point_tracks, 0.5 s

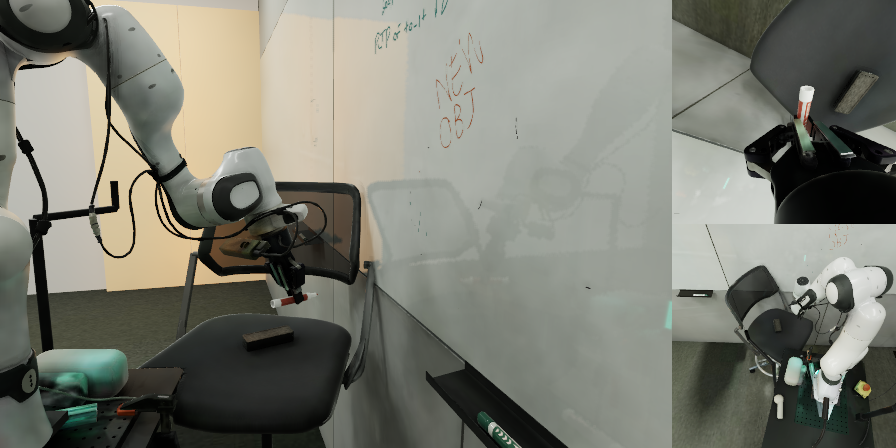R -91 164 994, 31 91 28, -62 -3 78, 18. Camera 505, 0 -99 -17
0: (277.4, 248.8, 0.961)
1: (300.4, 297.7, 0.979)
2: (291.0, 295.1, 1.009)

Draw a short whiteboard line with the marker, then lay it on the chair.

0: (262.6, 275.7, 0.968)
1: (282.8, 322.3, 0.998)
2: (277.7, 320.4, 1.013)
